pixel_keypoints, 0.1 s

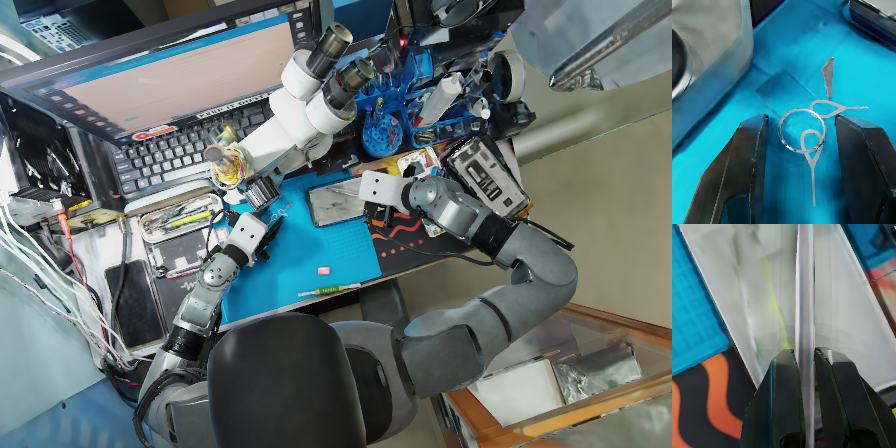R 74 -50 825, -51 -5 86, 21 -98 7, 8. L -121 -16 842, 50 -65 58, 80 60 -2, 28. Camera 851, 2 -4 -100

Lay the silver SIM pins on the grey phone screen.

R581456508538464507540448506 L397554504445500506428480505
